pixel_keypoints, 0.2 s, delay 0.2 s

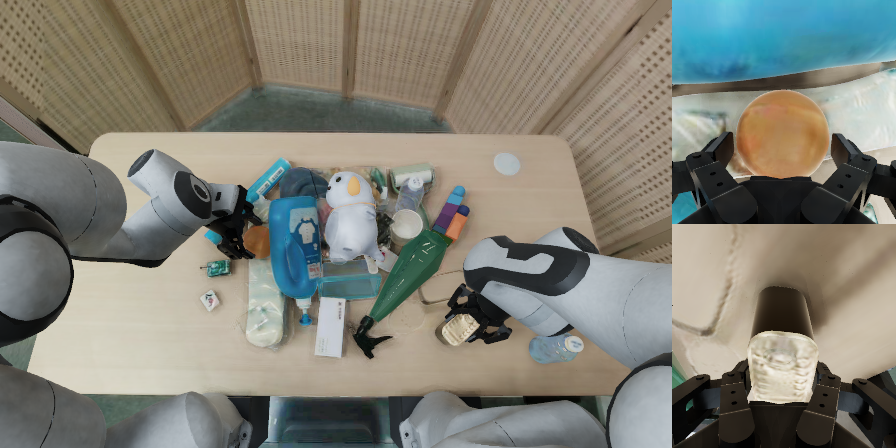R 278 228 823, -35 61 71, 67 69 -27, 47. L -203 39 924, 48 46 75, -10 87 -48, 85. Camera 905, 0 -37 -93

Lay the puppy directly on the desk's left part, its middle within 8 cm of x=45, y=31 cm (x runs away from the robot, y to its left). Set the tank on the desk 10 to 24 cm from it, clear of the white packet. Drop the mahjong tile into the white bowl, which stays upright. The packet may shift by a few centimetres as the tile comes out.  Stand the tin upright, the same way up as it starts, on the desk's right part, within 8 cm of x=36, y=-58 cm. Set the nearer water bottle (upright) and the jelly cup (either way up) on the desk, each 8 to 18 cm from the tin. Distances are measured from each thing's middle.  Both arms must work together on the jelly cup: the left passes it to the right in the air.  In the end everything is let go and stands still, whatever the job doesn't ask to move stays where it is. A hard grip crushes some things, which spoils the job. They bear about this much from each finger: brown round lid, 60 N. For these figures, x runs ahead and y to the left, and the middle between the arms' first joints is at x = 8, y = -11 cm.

R667610471626642467635656480 L386489500415555498424495502
